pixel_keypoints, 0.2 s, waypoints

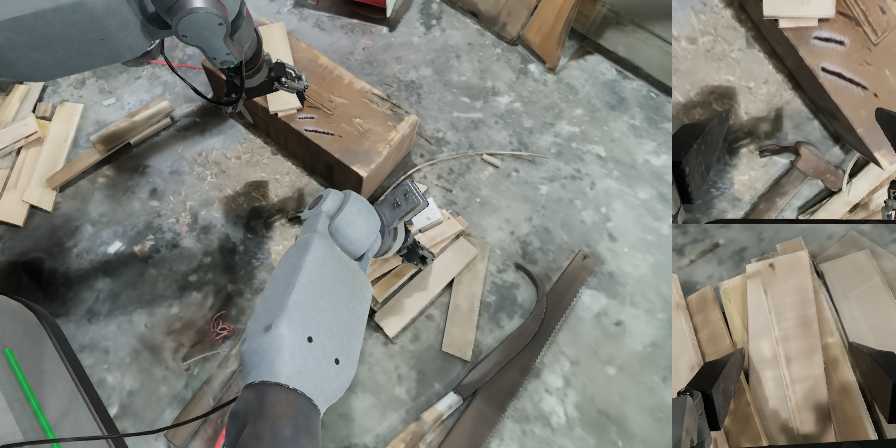R 158 27 806, 51 8 86, 46 81 -35, 71. L -99 -186 735, 16 22 96, 96 -27 -10, 90. Camera 793, 0 -40 -92

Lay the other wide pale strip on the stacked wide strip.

R560516500573493498597551501 L418275498474319498410348499
